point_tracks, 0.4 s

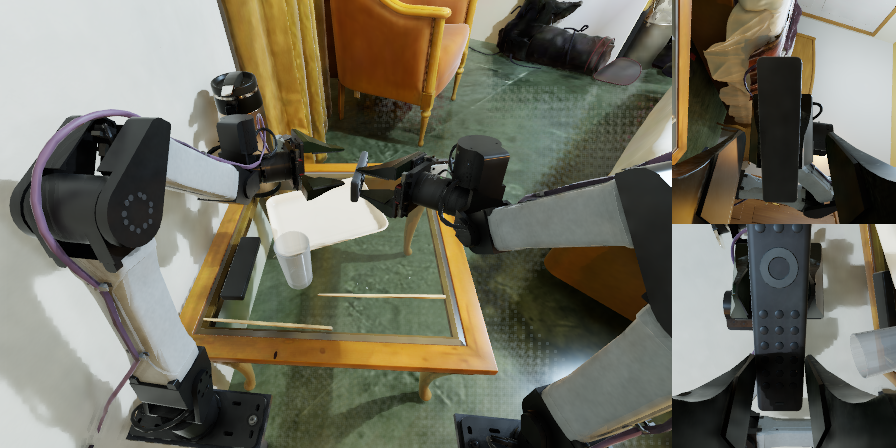R 53 -78 554, -77 -33 54, 0 85 53, 40. L 1 -114 603, 94 -18 28, 0 -85 -53, 65. Camera 567, -5 -69 -73
0: (427.5, 200.5, 0.489)
1: (366.3, 165.4, 0.538)
2: (364.7, 195.9, 0.570)
10: (275.6, 174.4, 0.569)
11: (336.4, 144.9, 0.580)
12: (336.5, 185.8, 0.626)

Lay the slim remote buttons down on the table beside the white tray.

0: (427.5, 199.5, 0.488)
1: (365.9, 169.1, 0.542)
2: (364.7, 190.8, 0.564)
10: (278.5, 175.7, 0.569)
11: (339.5, 146.0, 0.579)
12: (339.5, 187.5, 0.625)
